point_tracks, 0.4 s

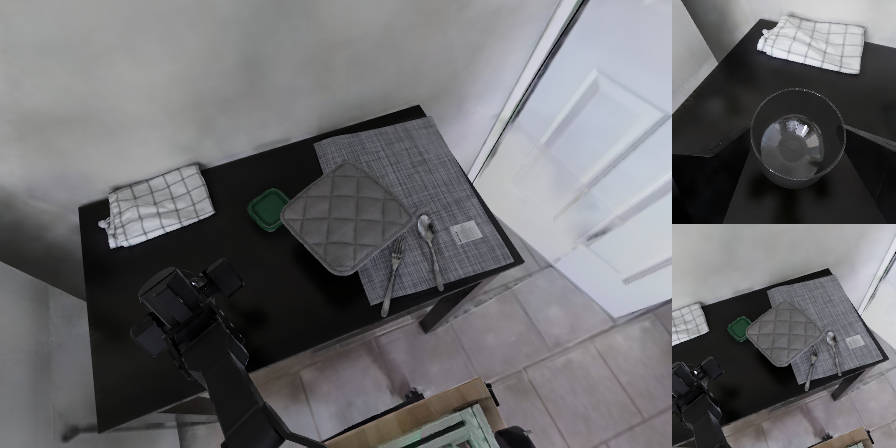R -282 127 698, -51 -17 85, 73 -61 31, 75. Camera 768, 0 -46 -89
0: (196.4, 317.2, 0.596)
1: (161.5, 310.1, 0.683)
2: (205.5, 275.8, 0.713)

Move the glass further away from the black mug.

0: (192.7, 315.1, 0.581)
1: (158.5, 307.2, 0.668)
2: (201.6, 273.8, 0.696)
